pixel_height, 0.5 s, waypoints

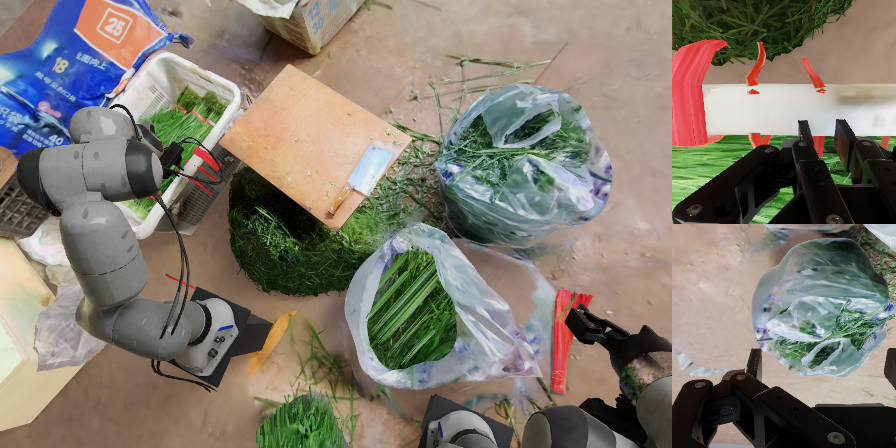R 339 657 3, 19 88 44, -93 1 37, 88. L -760 1069 524, 0 100 0, -55 0 -83, 22. Camera 1444, -16 95 27, 99 17 0

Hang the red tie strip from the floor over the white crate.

L170166442500500500499
